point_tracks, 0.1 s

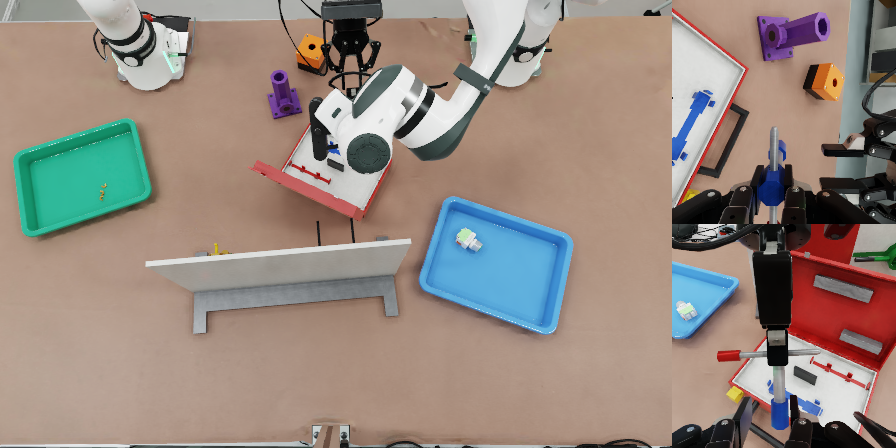R 37 -327 991, 5 90 43, -100 6 -1, 36. L 37 -258 981, -4 -43 90, -7 -90 -44, 21. Camera 1043, -1 -33 -94
0: (349.9, 27.5, 0.940)
1: (363.6, 83.3, 0.991)
2: (339.8, 84.7, 0.991)
10: (356.2, 123.9, 0.873)
11: (351.6, 103.4, 0.972)
12: (352.5, 121.4, 0.990)

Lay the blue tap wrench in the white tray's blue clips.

0: (349.8, 27.3, 0.939)
1: (363.7, 83.1, 0.991)
2: (339.9, 84.5, 0.990)
10: (357.6, 122.5, 0.872)
11: (353.2, 106.7, 0.975)
12: (353.7, 115.6, 0.984)
